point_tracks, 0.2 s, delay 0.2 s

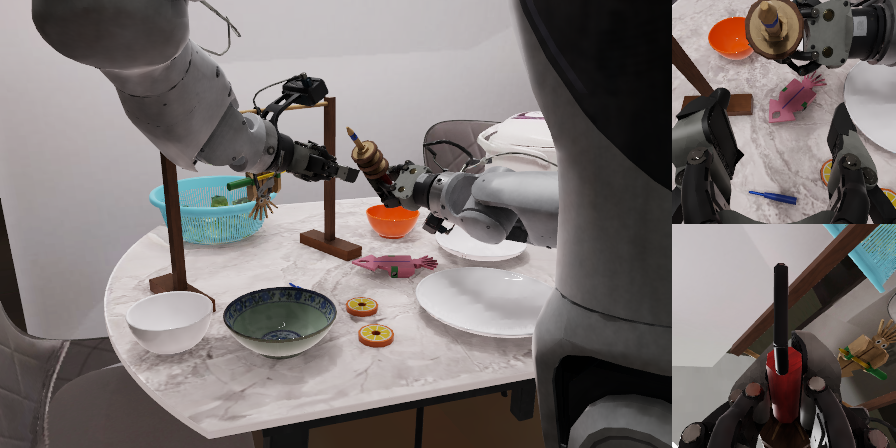R 67 -82 993, -70 -23 68, -53 80 -27, 7. L 0 -86 873, 68 13 72, 68 25 -69, 68. Camera 407, 0 -95 -32
0: (426.9, 190.7, 0.912)
1: (376.9, 172.5, 0.997)
2: (369.1, 184.4, 0.990)
10: (278.3, 153.1, 0.787)
11: (355.2, 175.2, 0.843)
12: (317.5, 164.9, 0.903)

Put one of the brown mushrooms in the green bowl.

0: (426.8, 190.7, 0.911)
1: (375.8, 174.0, 0.996)
2: (370.1, 182.7, 0.991)
10: (299.7, 137.8, 0.816)
11: (374.3, 152.7, 0.871)
12: (336.4, 144.0, 0.932)
